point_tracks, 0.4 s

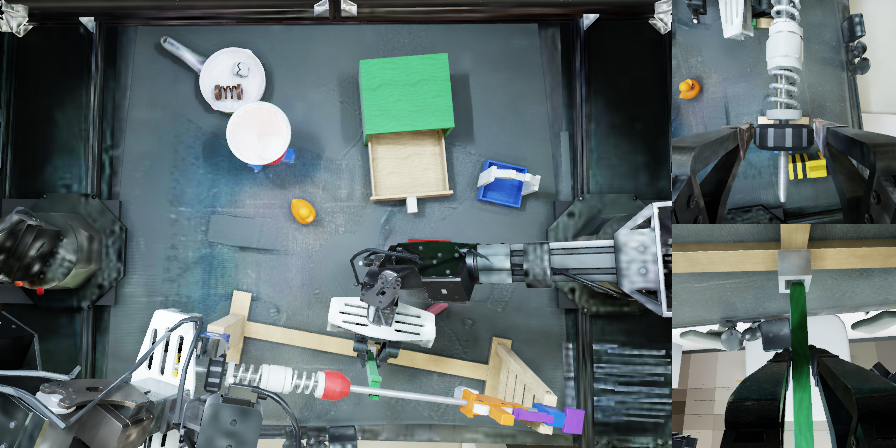R 54 214 739, -9 71 70, 98 17 -4, 12. L -132 167 531, 34 12 93, -16 98 -7, 45. Camera 846, -2 -7 -100
0: (383.2, 317.1, 0.655)
1: (360.6, 359.8, 0.739)
2: (380.8, 363.5, 0.738)
10: (139.6, 397.2, 0.419)
11: (212.2, 403.0, 0.528)
12: (222.5, 344.6, 0.533)

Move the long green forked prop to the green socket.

0: (383.6, 316.3, 0.650)
1: (363.6, 360.0, 0.734)
2: (376.4, 362.4, 0.733)
10: (139.7, 397.0, 0.419)
11: (215.7, 382.6, 0.530)
12: (218.9, 364.6, 0.532)
